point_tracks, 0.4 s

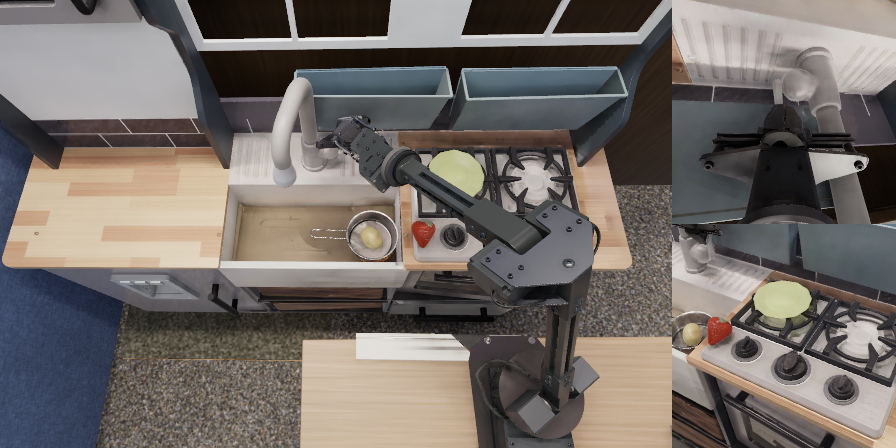R 10 -143 719, -20 -25 95, -97 19 -15, 1. Camera 700, -3 -36 -93
0: (359.8, 143.8, 0.605)
1: (348.0, 138.1, 0.721)
2: (336.1, 140.0, 0.717)

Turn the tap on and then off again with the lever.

0: (360.2, 134.6, 0.609)
1: (348.9, 130.5, 0.725)
2: (336.4, 132.4, 0.722)
